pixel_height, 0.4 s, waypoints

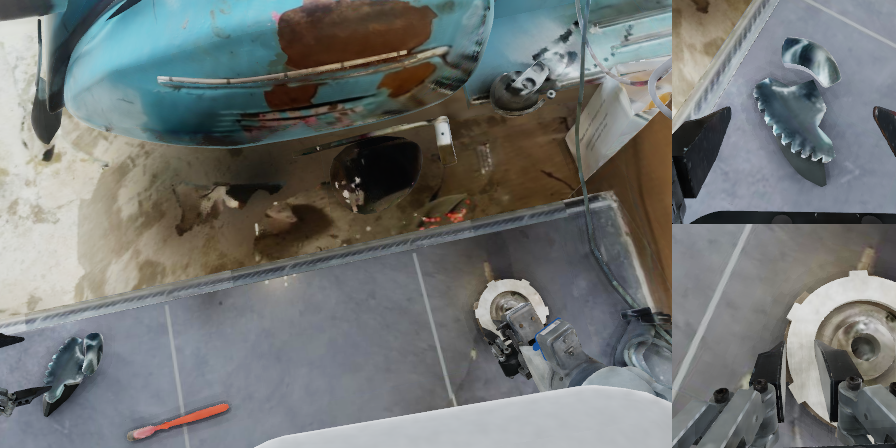R 238 1163 216, -32 82 48, 83 0 55, 20. L -429 1095 152, 60 75 28, 60 -18 -78, 89. Camera 1191, 0 95 31, 100 0 0

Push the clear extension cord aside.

R491327030500500500510 L035364096500500500501
